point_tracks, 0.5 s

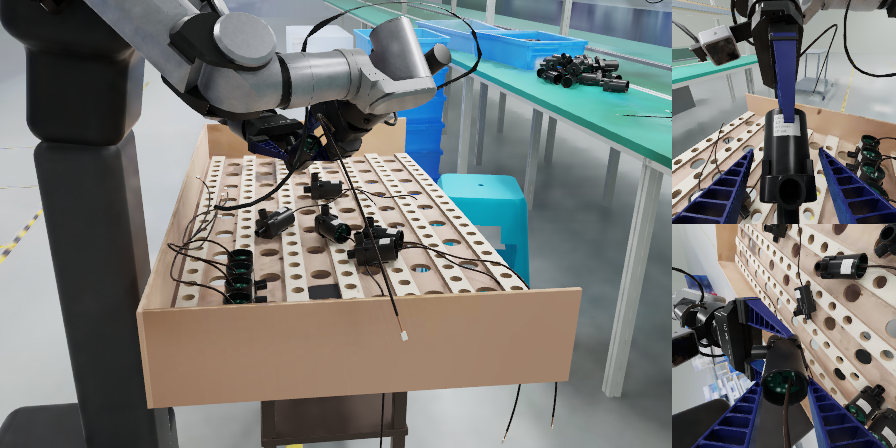R -47 -141 1170, -47 29 84, 34 93 -13, 43. L -64 -132 1201, 56 38 -73, -82 21 -53, 69. Camera 558, 0 -93 -37
0: (341.5, 117.9, 1.070)
1: (304.2, 130.4, 1.174)
2: (316.1, 162.4, 1.166)
10: (270.1, 135.1, 1.289)
11: (280.8, 156.6, 1.177)
12: (321.9, 149.5, 1.224)

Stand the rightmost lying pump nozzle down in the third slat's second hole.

0: (349.6, 109.9, 1.020)
1: (313.0, 145.1, 1.114)
2: (319.1, 154.6, 1.111)
10: (256.2, 128.9, 1.335)
11: (265.5, 150.5, 1.223)
12: (308.4, 143.1, 1.277)
